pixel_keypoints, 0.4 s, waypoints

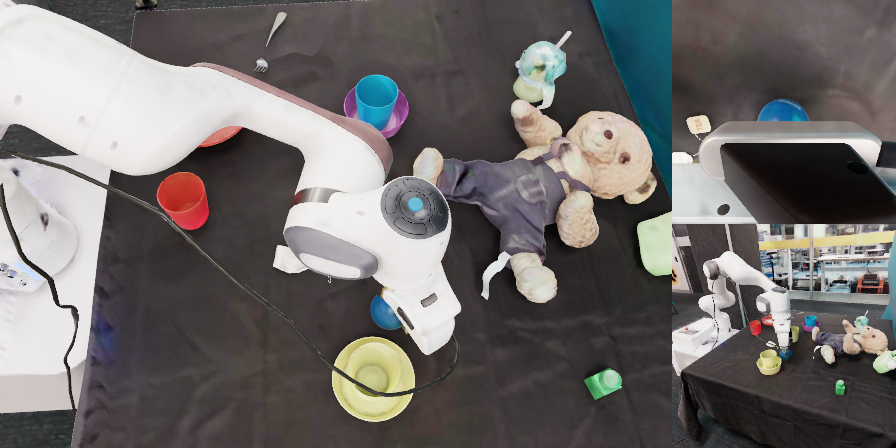R 80 108 800, 0 46 89, 53 75 -39, 78. Camera 851, 0 -45 -89

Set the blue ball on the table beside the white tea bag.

R561582567534585558573664561
